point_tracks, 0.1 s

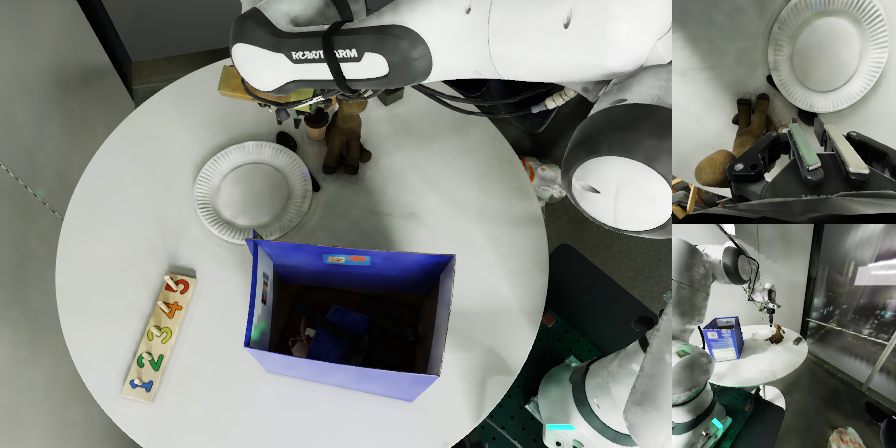R -83 -188 847, 1 46 89, -97 -22 12, 28. Camera 805, 1 -45 -89
0: (281.6, 68.0, 0.740)
1: (302.0, 121.1, 0.844)
2: (276.2, 115.9, 0.850)

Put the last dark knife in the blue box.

0: (275.3, 76.6, 0.806)
1: (293.9, 125.6, 0.909)
2: (271.0, 118.9, 0.917)
